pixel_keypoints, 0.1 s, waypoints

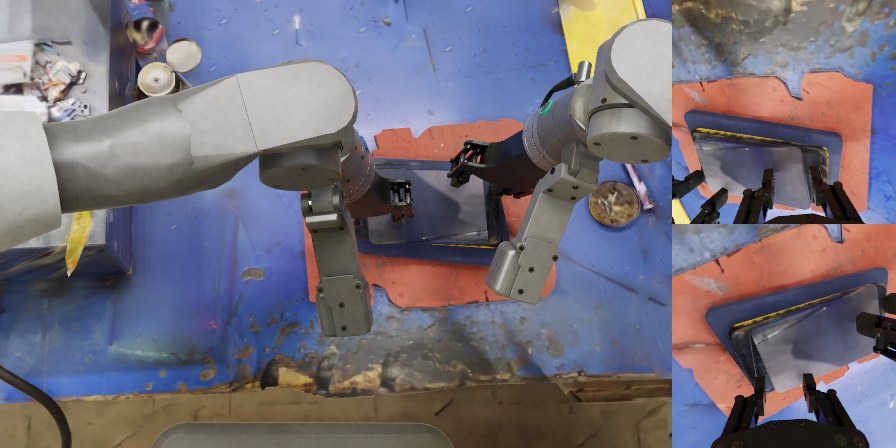R 142 -41 869, -29 19 94, -93 -27 -24, 35. L 40 -8 854, 25 25 94, -97 8 24, 34. Camera 875, 3 -27 -96

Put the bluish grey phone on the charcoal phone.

R720377484674439485630417484 L500426481504487484562480481
